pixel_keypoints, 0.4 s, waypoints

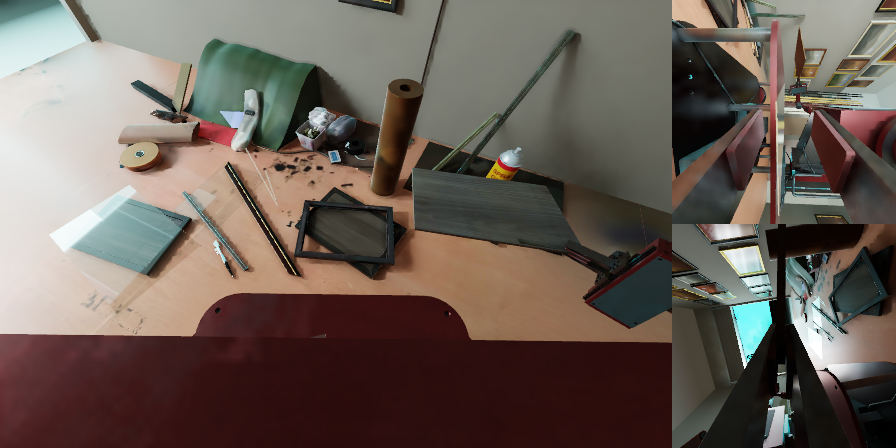R 446 49 518, -72 -52 46, -5 70 72, 5. L -364 282 468, 96 -21 16, 2 -56 -83, 39. Base. Camera 908, 1 -56 -83

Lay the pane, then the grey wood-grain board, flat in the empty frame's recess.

R813599500738533504731544496 L225770517293739519310742508 B500500500
